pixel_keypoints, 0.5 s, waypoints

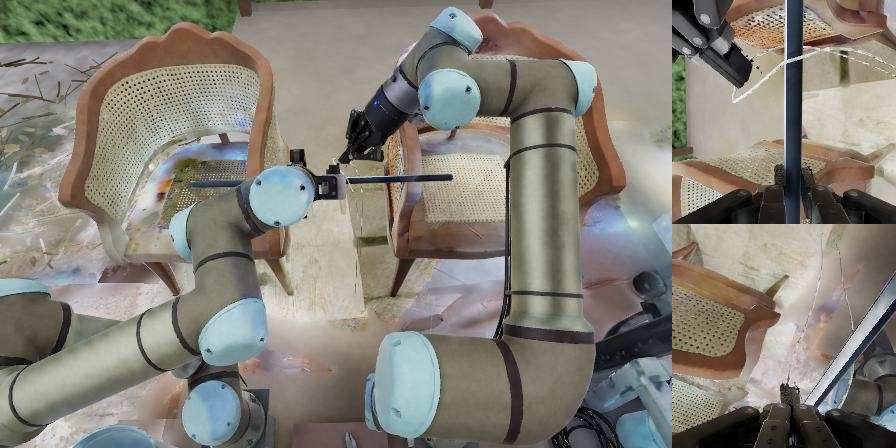R 21 -137 745, -53 50 69, 31 87 -39, 1. L -71 -87 746, 0 -17 98, 3 98 17, 15. Camera 1409, -2 -57 -82

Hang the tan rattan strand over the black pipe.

R545343499508391504513413494 L460444499467445498466431501
